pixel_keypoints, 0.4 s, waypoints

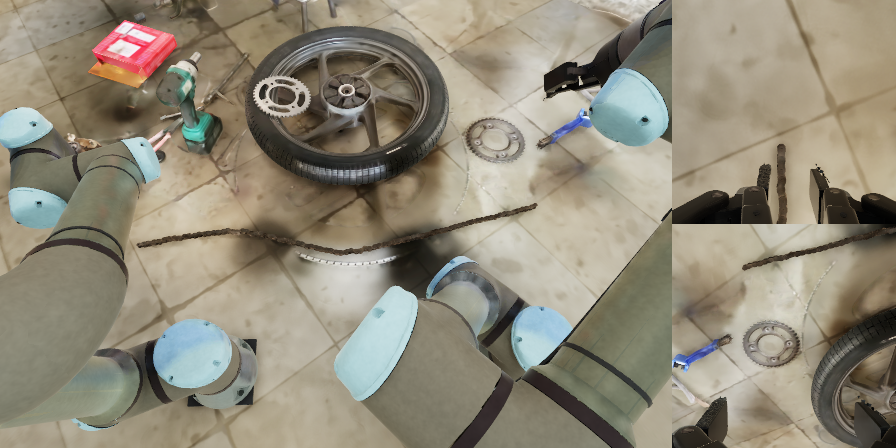R 409 -227 699, 4 -1 100, -100 3 4, 88. L -507 -8 936, 2 47 88, -18 -87 47, 30. Camera 936, -2 -48 -88

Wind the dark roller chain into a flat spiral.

L276489586301513574300536579
